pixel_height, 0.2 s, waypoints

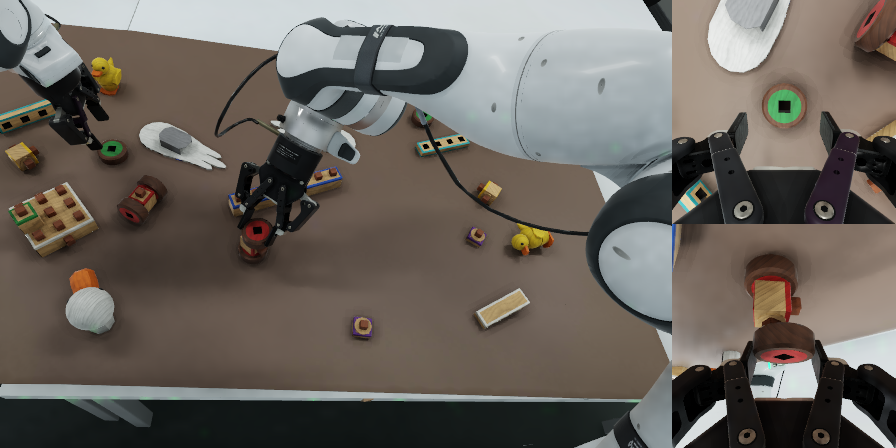R -26 628 366, -36 72 -59, 83 -4 -55, 52. L -326 648 559, 25 97 3, 9 1 -100, 67. Camera 714, 14 84 53, 99 -16 0

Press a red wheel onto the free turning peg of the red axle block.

R254228093500502503460 L099132066499500500501
